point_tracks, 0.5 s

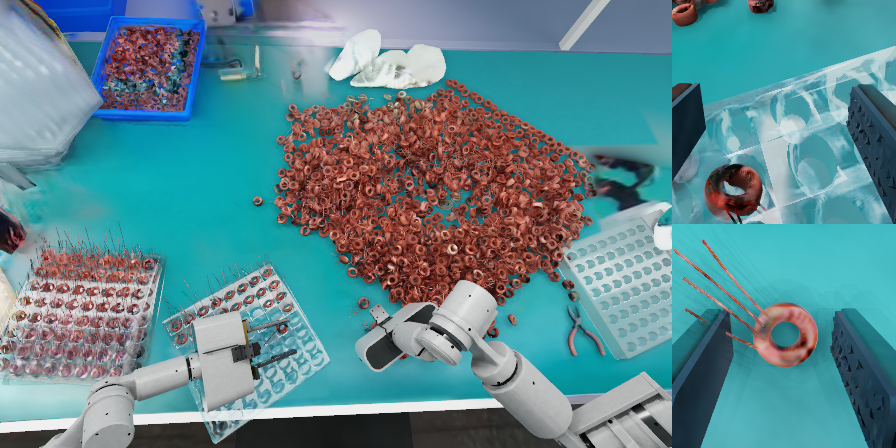R 96 239 737, -14 23 96, 83 -50 24, 38. L -108 245 692, 82 -10 56, 26 94 -21, 58. Camera 792, 5 -37 -93
0: (394.0, 332.5, 0.621)
1: (367.2, 334.7, 0.730)
2: (387.4, 320.0, 0.744)
10: (230.7, 355.1, 0.624)
11: (290.5, 355.3, 0.683)
12: (282.5, 318.9, 0.700)

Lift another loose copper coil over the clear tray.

0: (393.9, 332.7, 0.629)
1: (371.3, 332.1, 0.740)
2: (383.8, 323.0, 0.749)
10: (230.8, 355.8, 0.626)
11: (290.5, 356.0, 0.685)
12: (282.5, 319.7, 0.701)
